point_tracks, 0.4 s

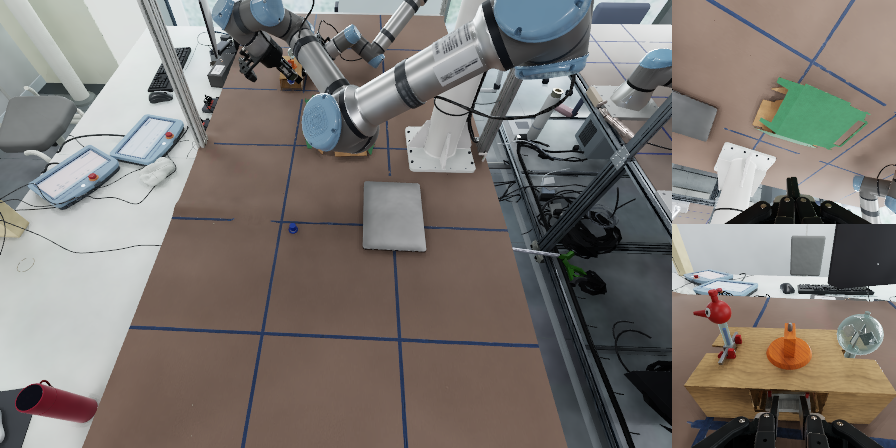R -163 -760 1736, -80 35 48, -1 -81 58, 25. L -128 -488 1169, 55 25 79, -43 -73 53, 0. Camera 1013, -1 -58 -82
0: (322.3, 58.2, 1.679)
1: (303.2, 74.7, 1.723)
2: (303.6, 69.6, 1.749)
10: (273.1, 57.0, 1.074)
11: (296.9, 77.8, 1.174)
12: (299.1, 80.9, 1.164)

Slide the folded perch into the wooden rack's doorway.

0: (321.2, 58.2, 1.678)
1: (302.2, 74.7, 1.722)
2: (302.6, 69.6, 1.748)
10: (273.1, 56.9, 1.073)
11: (296.8, 77.8, 1.174)
12: (299.1, 80.9, 1.164)
